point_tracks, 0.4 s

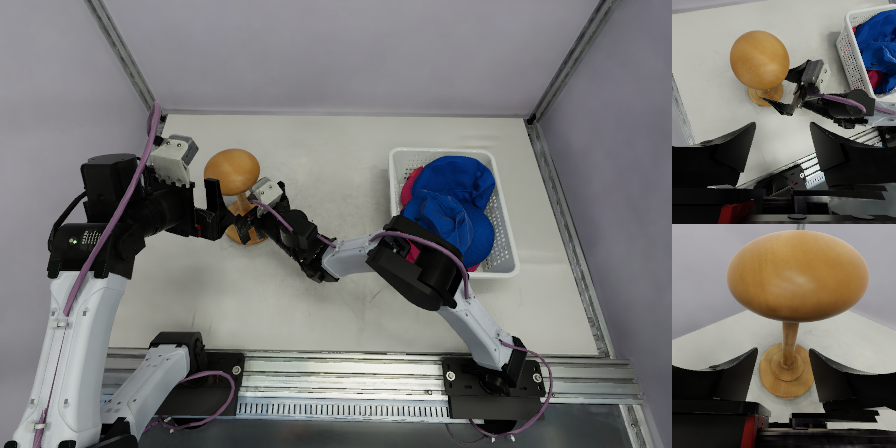R -206 -41 864, -73 -59 33, 68 -63 37, 84. L -232 -25 683, 36 -34 87, 93 22 -30, 88. Camera 846, 0 -50 -87
0: (282.5, 237.5, 0.824)
1: (229.1, 220.4, 0.845)
2: (263.8, 192.5, 0.884)
10: (158.2, 234.2, 0.579)
11: (234.1, 216.5, 0.667)
12: (185.3, 204.2, 0.699)

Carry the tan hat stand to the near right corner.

0: (278.4, 230.2, 0.839)
1: (230.0, 211.9, 0.868)
2: (257.6, 190.0, 0.899)
10: (158.2, 234.2, 0.579)
11: (234.1, 216.4, 0.667)
12: (185.3, 204.2, 0.699)
